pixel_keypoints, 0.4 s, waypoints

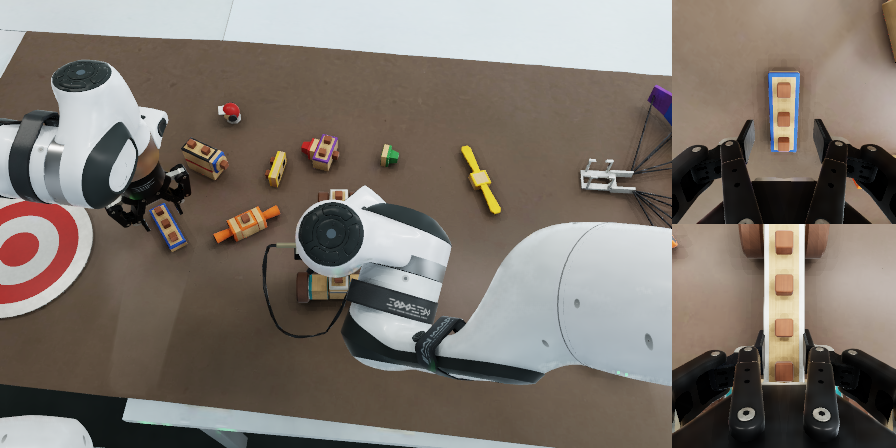R 5 51 901, 1 11 99, 100 0 -1, 32. L -308 -12 944, 1 49 87, 84 -47 26, 60. Camera 859, -1 -49 -87

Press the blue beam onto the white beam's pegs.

R504539499499546498511545499 L305432499346475498307504500
